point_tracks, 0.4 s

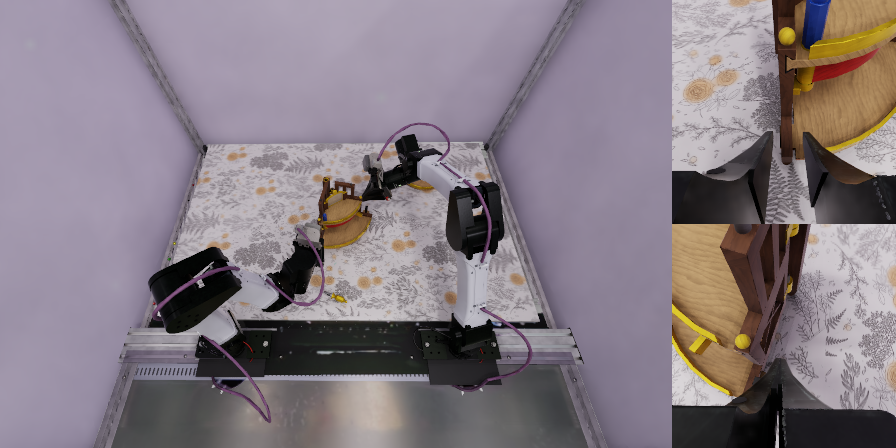R 88 -87 925, -89 28 36, -8 -86 50, 0. L -58 50 885, 24 -70 67, 97 20 -14, 25. Camera 858, -2 -51 -86
0: (400.0, 184.2, 0.882)
1: (364.0, 199.4, 0.920)
2: (363.2, 194.2, 0.930)
10: (304.9, 272.5, 0.804)
11: (324.2, 242.0, 0.882)
12: (310.1, 239.1, 0.888)

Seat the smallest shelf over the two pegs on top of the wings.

0: (400.0, 184.7, 0.881)
1: (363.7, 199.9, 0.917)
2: (362.9, 194.8, 0.927)
10: (304.9, 272.5, 0.804)
11: (324.1, 242.0, 0.882)
12: (310.2, 239.1, 0.888)
